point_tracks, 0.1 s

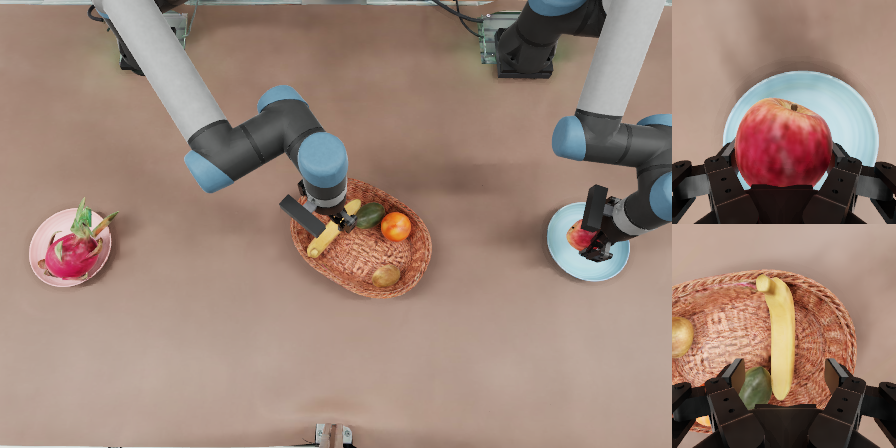R -16 -20 958, 1 29 96, -76 -62 20, 70. L 575 31 1013, 1 29 96, 34 -90 26, 67. Camera 1084, -1 -29 -96
0: (326.6, 195.3, 0.843)
1: (344.3, 227.9, 0.949)
2: (312.8, 202.0, 0.967)
10: (620.4, 222.4, 0.898)
11: (592.2, 220.4, 1.025)
12: (584.9, 255.1, 1.002)

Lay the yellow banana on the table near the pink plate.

0: (329.7, 197.3, 0.854)
1: (346.6, 229.5, 0.960)
2: (315.5, 203.7, 0.978)
10: (620.4, 222.5, 0.898)
11: (590.6, 228.4, 1.019)
12: (586.6, 247.0, 1.007)
